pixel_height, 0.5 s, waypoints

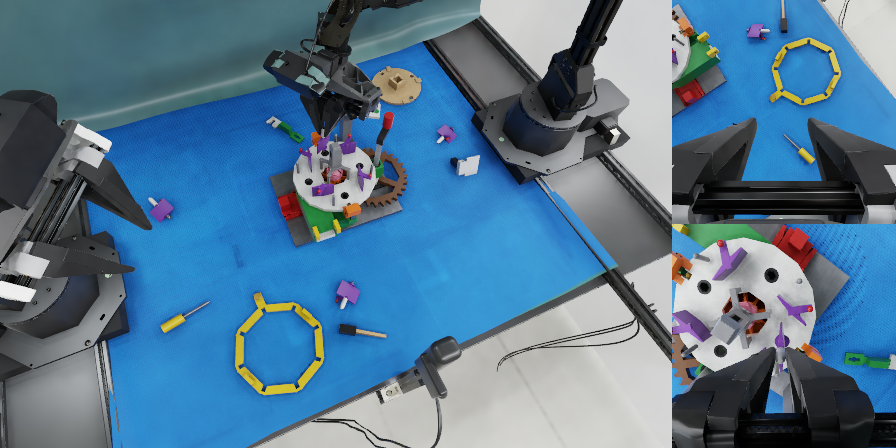R -10 495 440, -16 96 -24, -84 0 55, 7. L -194 344 153, 59 81 -6, -20 8 -98, 39. Camera 646, 2 89 46, 100 -2 0

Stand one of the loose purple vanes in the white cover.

R325130140501500499493 L134246299500501501501
